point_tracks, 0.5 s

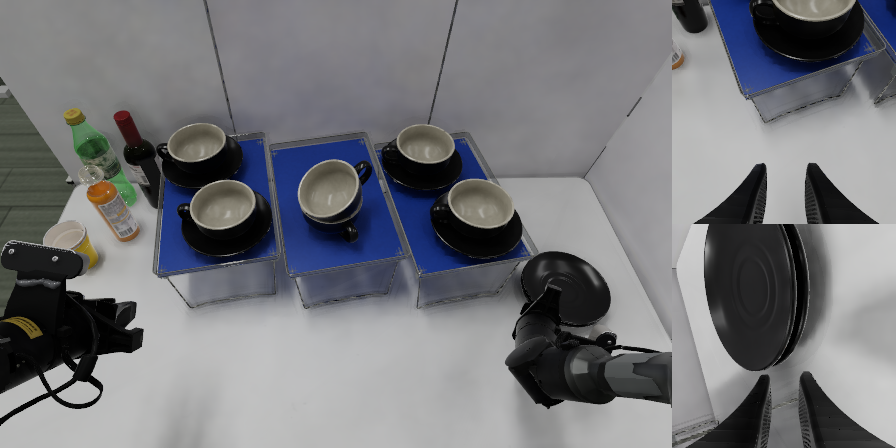R 335 154 717, 40 -12 91, -26 93 24, 15. L -262 103 512, 14 -5 99, 98 15 -13, 21. Camera 732, 0 -61 -79
0: (538.1, 343.1, 0.608)
1: (540.3, 307.0, 0.712)
2: (532.5, 325.2, 0.721)
10: (32.0, 342.8, 0.394)
11: (132.3, 313.1, 0.509)
12: (100.8, 307.0, 0.515)

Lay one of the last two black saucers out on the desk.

0: (554.9, 342.6, 0.609)
1: (555.2, 311.7, 0.715)
2: (545.8, 328.9, 0.722)
10: (32.2, 341.9, 0.394)
11: (132.7, 312.2, 0.510)
12: (100.7, 305.8, 0.515)
